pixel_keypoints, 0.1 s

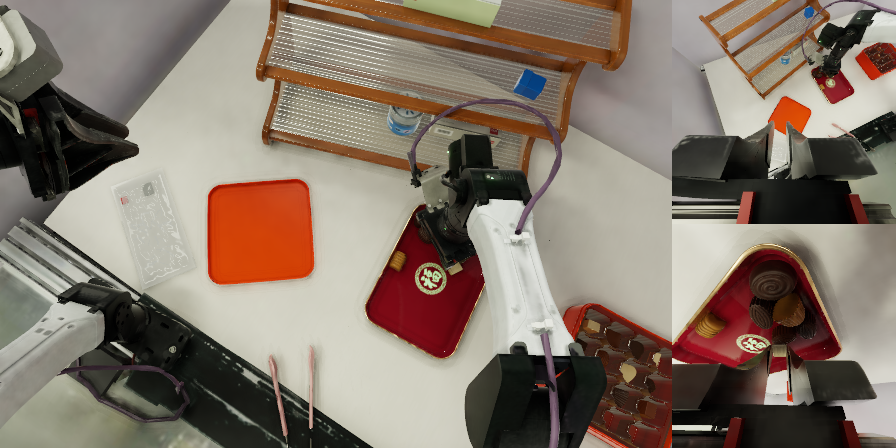R 201 60 752, -1 28 96, 90 -42 13, 21. L -214 -85 427, 72 -34 60, 56 79 -23, 20. Camera 762, 1 -27 -96

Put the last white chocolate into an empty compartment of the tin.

R636526502606558502622545501 L142421500294393501278353499
